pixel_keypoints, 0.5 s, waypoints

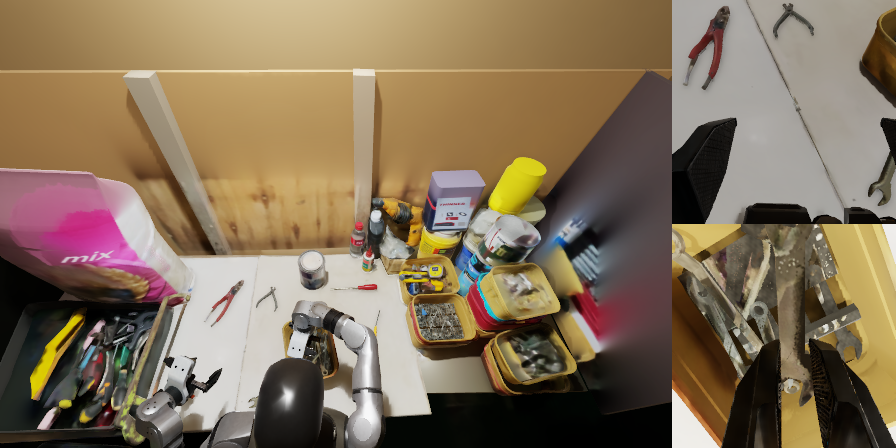R -99 389 912, -5 78 62, -97 -18 15, 14. L -363 397 791, 28 -18 94, 94 24 -24, 82. Camera 1051, 2 -66 -75

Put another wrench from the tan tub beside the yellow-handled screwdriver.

R469647497473679499467676496 L337758500387719500357700500
